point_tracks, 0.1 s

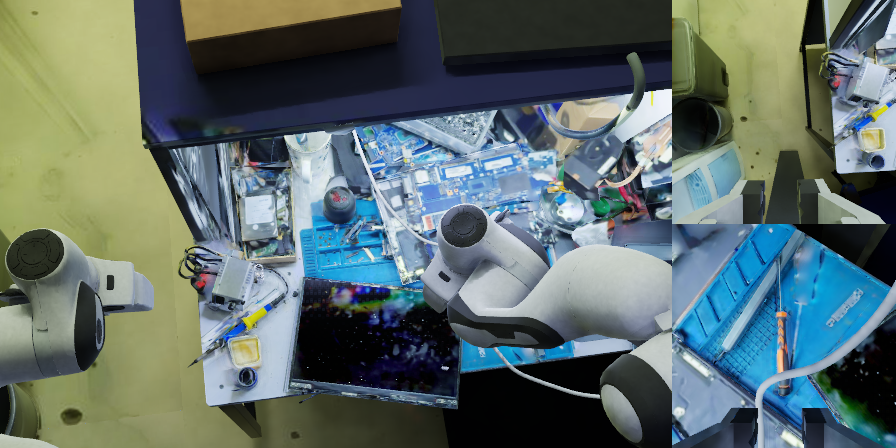R 242 83 1497, 19 29 94, -67 74 -9, 25. L -371 131 1274, -3 34 94, 100 -6 5, 19. Camera 1548, 0 -33 -94
0: (468.4, 253.5, 1.384)
1: (479.3, 261.4, 1.499)
2: (462.9, 279.9, 1.495)
10: (71.4, 289.1, 1.161)
11: (105.5, 309.0, 1.275)
12: (79.9, 310.6, 1.273)

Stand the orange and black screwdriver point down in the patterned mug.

0: (485.8, 258.8, 1.432)
1: (483.8, 269.2, 1.550)
2: (468.7, 286.8, 1.540)
10: (71.4, 289.2, 1.161)
11: (106.0, 309.0, 1.275)
12: (79.4, 310.7, 1.273)
